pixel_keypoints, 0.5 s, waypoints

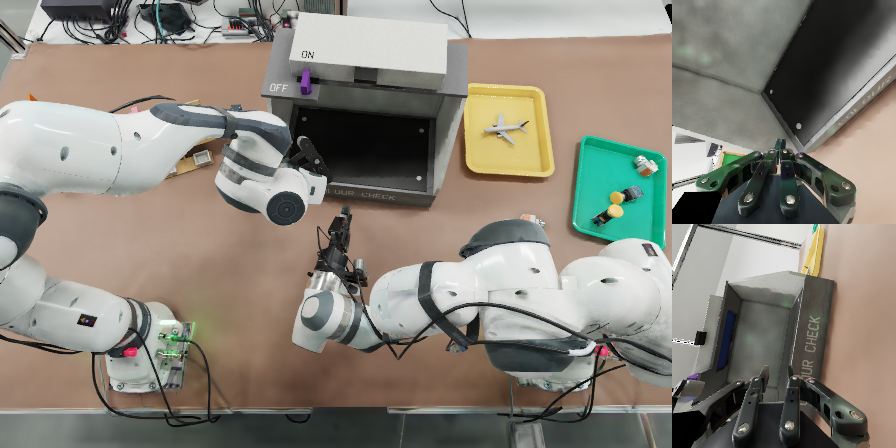R 27 -25 988, 26 -88 39, 19 44 88, 30. L -133 -162 995, -12 -40 91, 50 77 41, 0. Camera 1042, -1 -35 -94

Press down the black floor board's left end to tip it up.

R512526525515456515519470522 L457426544460411538457406542
